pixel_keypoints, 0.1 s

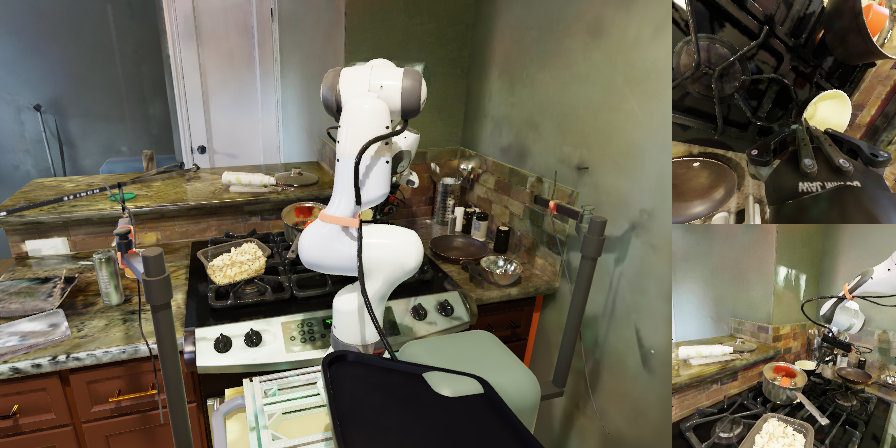R 135 -17 1505, -25 78 57, -66 -57 49, 4. Camera 653, 0 -93 -37

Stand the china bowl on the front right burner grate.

R550448498540492500537490496
